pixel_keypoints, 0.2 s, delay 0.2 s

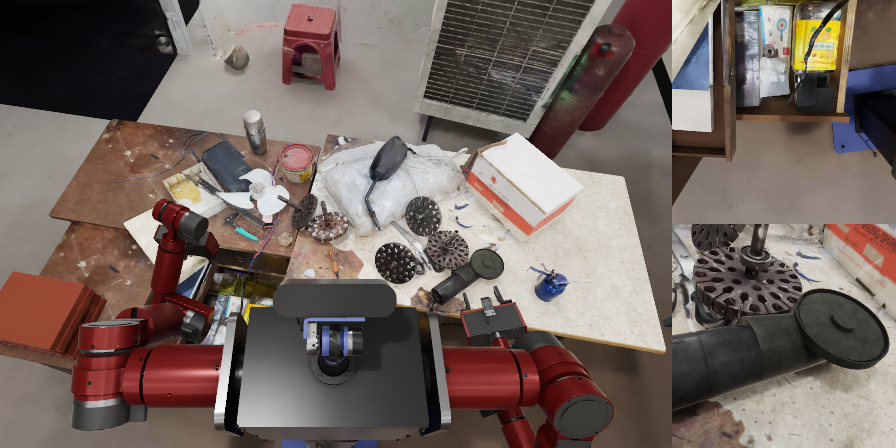R 421 208 1164, 0 -59 81, 95 -24 -18, 78. L -409 98 1197, 0 47 88, 99 14 -8, 78. Camera 1255, 1 -52 -85

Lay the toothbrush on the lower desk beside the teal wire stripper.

L410523513433557507415522527
